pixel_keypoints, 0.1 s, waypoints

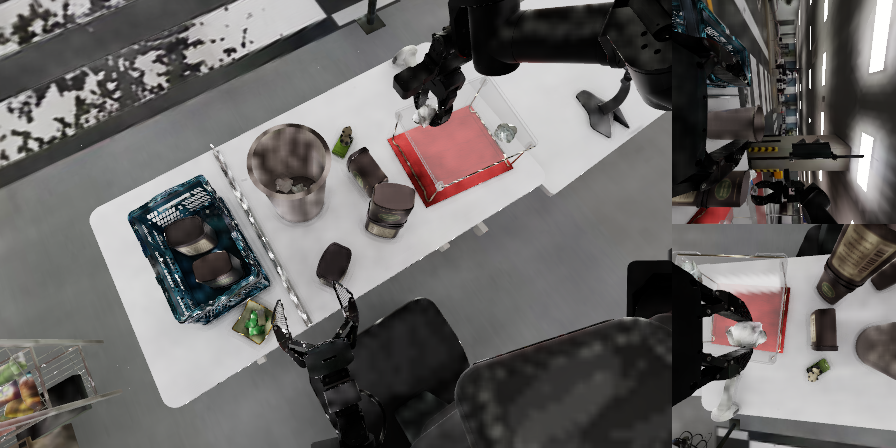R 233 -281 904, 1 29 96, -52 -81 26, 49. L -58 112 660, -34 -91 24, 94 -31 14, 97. Camera 956, 0 -30 -95

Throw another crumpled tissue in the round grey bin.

R605284491595338499589327486
